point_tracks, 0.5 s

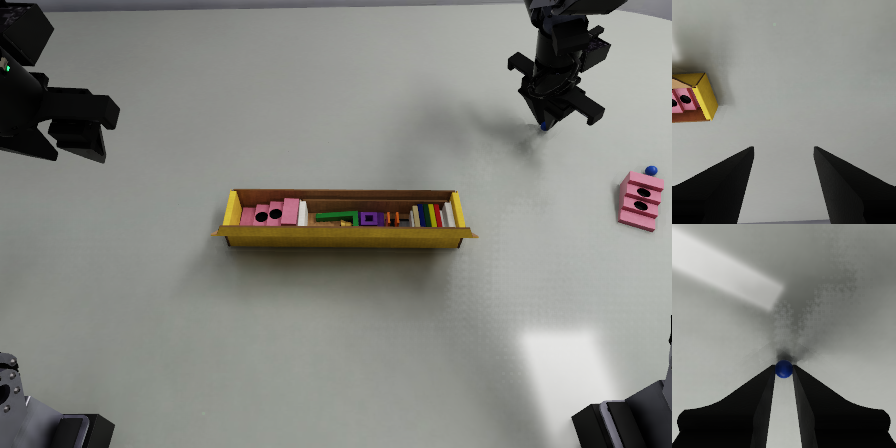R 345 -168 710, 30 44 85, -50 -68 53, 14. L -267 -72 441, 2 31 95, -100 -6 4, 50. Camera 471, 0 -62 -78
0: (555.9, 66.9, 0.608)
1: (554.4, 127.4, 0.701)
2: (538.6, 115.8, 0.719)
10: (-21.2, 78.9, 0.327)
11: (40.3, 151.2, 0.442)
12: (106.9, 154.6, 0.440)

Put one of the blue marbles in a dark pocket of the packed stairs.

0: (556.7, 54.5, 0.585)
1: (549.7, 116.6, 0.682)
2: (539.4, 110.2, 0.692)
10: (-21.3, 78.7, 0.327)
11: (40.6, 151.0, 0.442)
12: (106.6, 154.4, 0.439)
